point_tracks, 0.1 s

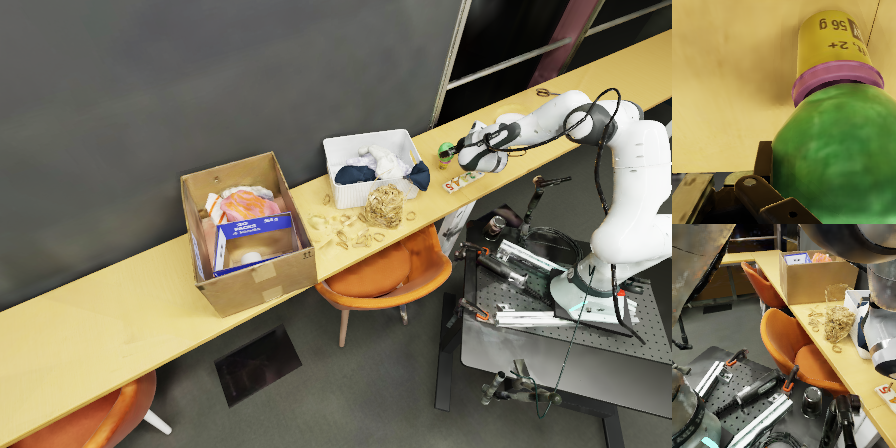R 503 -323 1551, -31 3 95, -87 39 -29, 73. Camera 1151, 0 -59 -81
0: (464.7, 146.2, 1.437)
1: (455.0, 149.3, 1.565)
2: (439.0, 156.1, 1.537)

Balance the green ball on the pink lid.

0: (465.3, 147.4, 1.435)
1: (452.2, 151.8, 1.556)
2: (443.1, 155.7, 1.541)
